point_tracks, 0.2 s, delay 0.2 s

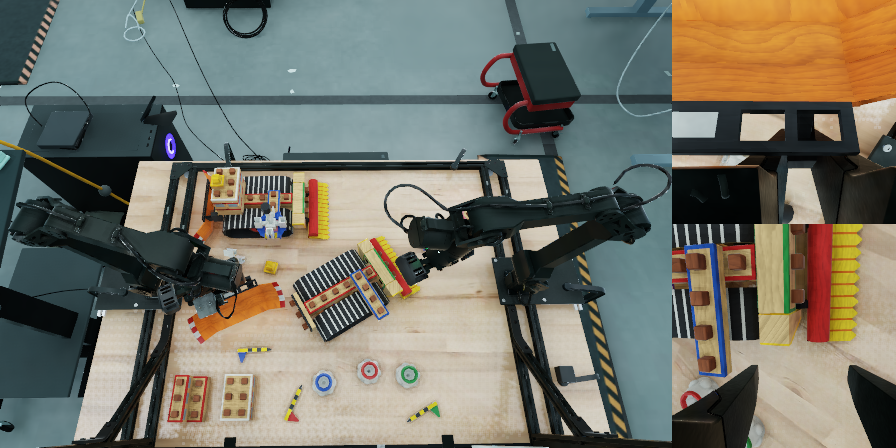R 187 101 890, -30 44 85, 84 -30 46, 49. L -290 165 925, 0 48 88, -91 37 -21, 12. Camera 1016, 0 -43 -90
0: (449.2, 248.5, 0.788)
1: (408.4, 274.8, 0.874)
2: (431.2, 263.9, 0.905)
10: (195.0, 276.4, 0.819)
11: (204.1, 297.9, 0.921)
12: (217.5, 292.3, 0.928)

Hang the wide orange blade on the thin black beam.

0: (449.2, 248.5, 0.788)
1: (408.2, 274.9, 0.874)
2: (431.3, 263.9, 0.905)
10: (187.2, 277.3, 0.785)
11: (202.2, 299.2, 0.888)
12: (207.6, 291.5, 0.896)
